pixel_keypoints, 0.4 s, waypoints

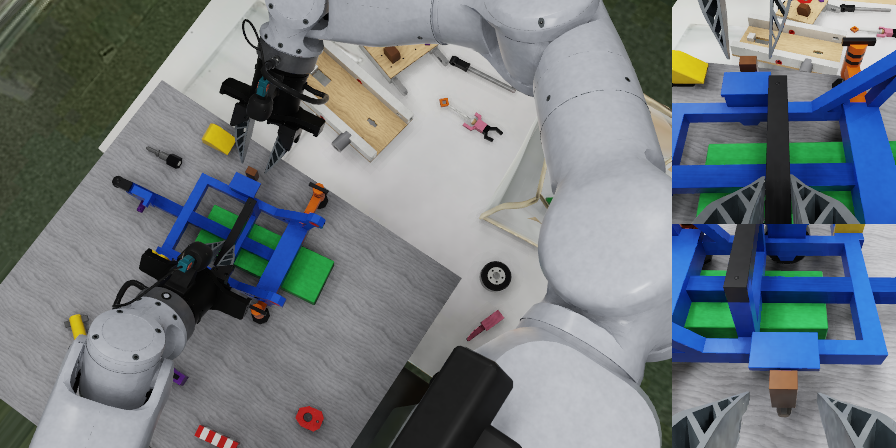R -108 -86 1092, -31 78 54, -90 -43 10, 33. L -144 36 1043, 31 -46 83, 90 42 -10, 12. Camera 1240, 0 -23 -97

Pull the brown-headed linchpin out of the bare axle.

R441309509437434510400408510 L347617501397547501383537500
